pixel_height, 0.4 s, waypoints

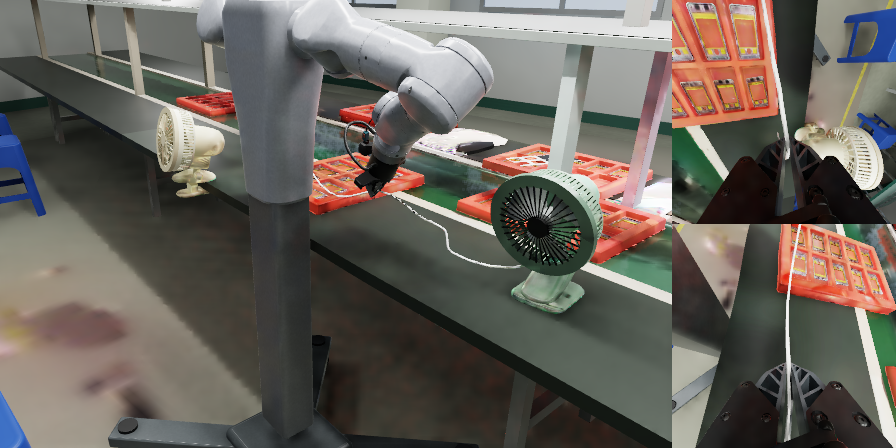R 87 456 1238, -16 84 52, 74 -25 62, 2. L -177 336 1594, -37 92 16, -76 -20 -61, 4. Camera 577, 0 40 92, 100 0 0

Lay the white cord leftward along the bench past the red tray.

R364195117497502507498 L268115232499504505496
